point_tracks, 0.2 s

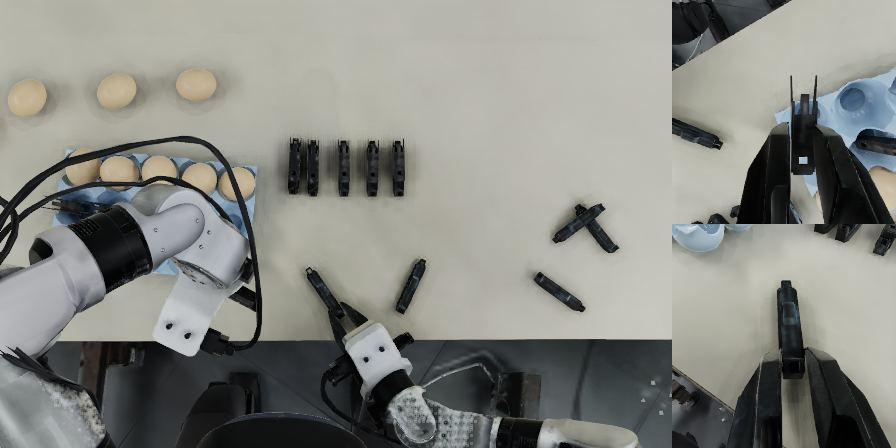R 4 112 845, -52 -68 53, 84 -53 14, 13. L -131 64 763, -11 26 96, -89 -46 2, 13. Camera 864, 6 -17 -98
0: (394.1, 393.2, 0.782)
1: (328.2, 322.2, 0.843)
2: (350.8, 307.3, 0.848)
10: (211.6, 259.2, 0.648)
11: (205.3, 274.9, 0.763)
12: (231.6, 288.6, 0.763)

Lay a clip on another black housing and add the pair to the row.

0: (400.2, 382.4, 0.773)
1: (327.8, 317.4, 0.832)
2: (340.2, 306.4, 0.835)
10: (225.9, 263.7, 0.651)
11: (218.5, 281.6, 0.765)
12: (232.3, 293.0, 0.764)
